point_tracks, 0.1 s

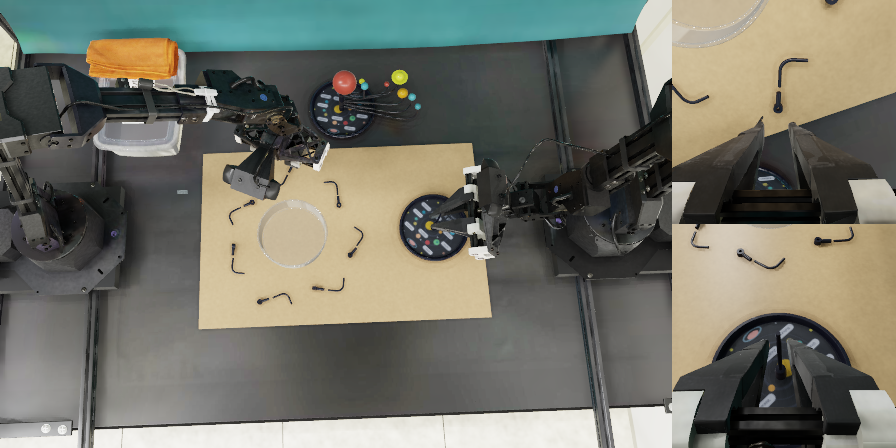R 175 -7 1058, -86 16 49, 0 -95 30, 10. L -88 -115 1082, 3 29 96, -93 -35 13, 16. Camera 1066, -1 -29 -96
0: (505.6, 208.3, 0.999)
1: (437.4, 228.3, 1.053)
2: (436.5, 211.7, 1.062)
10: (278.5, 129.8, 0.967)
11: (277.0, 155.9, 1.085)
12: (295.8, 162.7, 1.080)

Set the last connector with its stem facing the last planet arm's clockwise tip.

0: (505.6, 208.3, 0.999)
1: (437.8, 236.3, 1.049)
2: (436.1, 203.9, 1.067)
10: (263.8, 137.6, 0.940)
11: (268.1, 163.9, 1.058)
12: (288.9, 167.4, 1.053)
